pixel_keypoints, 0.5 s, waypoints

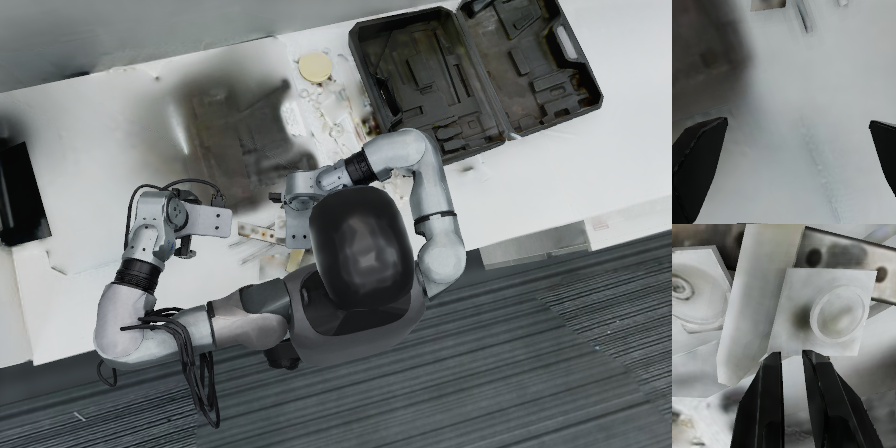R -82 -21 988, -14 25 96, -99 -4 -13, 10. L -262 11 892, 3 20 98, -6 98 -20, 82. Camera 1023, 14 -17 -97

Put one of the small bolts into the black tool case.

R457437474467467479440466475 L335489500
